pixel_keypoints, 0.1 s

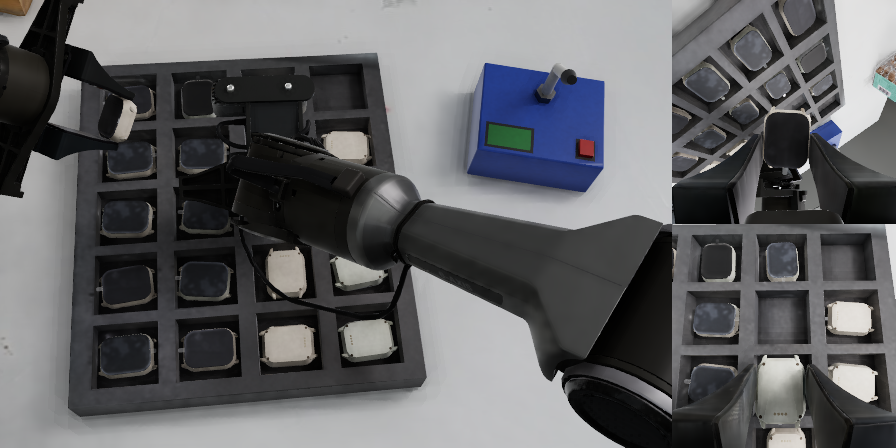R -57 -41 724, -10 -8 99, 99 -4 10, 37. L -196 -93 655, 54 13 83, 32 -94 -6, 38. Camera 724, 5 -41 -91

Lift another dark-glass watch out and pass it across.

R446444500420441502468436499 L145274499281298499263376498
